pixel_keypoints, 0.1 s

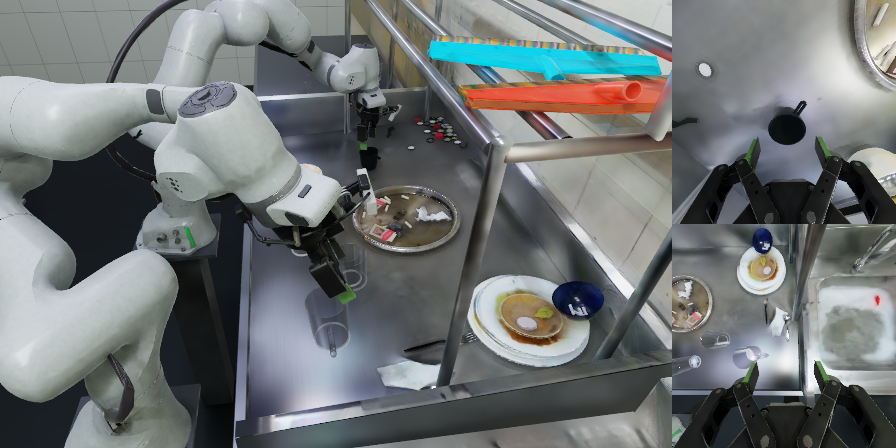R 14 84 701, 47 65 60, 15 61 -78, 87. L 118 -291 1607, 9 78 62, -38 61 -70, 87. Camera 850, 1 -79 -61

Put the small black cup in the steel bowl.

R470506500504547497515615503 L530335500526393497537370502
